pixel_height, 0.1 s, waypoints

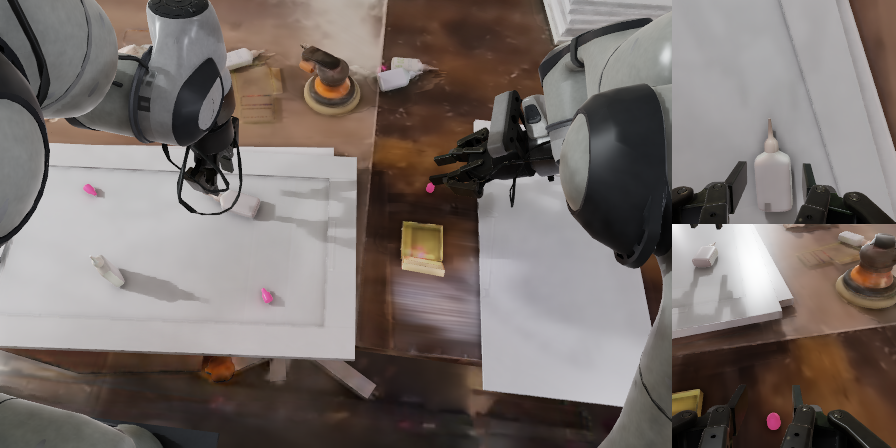R 224 796 538, -74 64 21, 27 0 96, 41. L -168 774 495, -1 100 -3, 35 3 94, 50. Camera 865, 4 88 47, 100 -4 0

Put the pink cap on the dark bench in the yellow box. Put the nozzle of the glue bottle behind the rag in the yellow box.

R439170072500501499501 L212183097503494500499
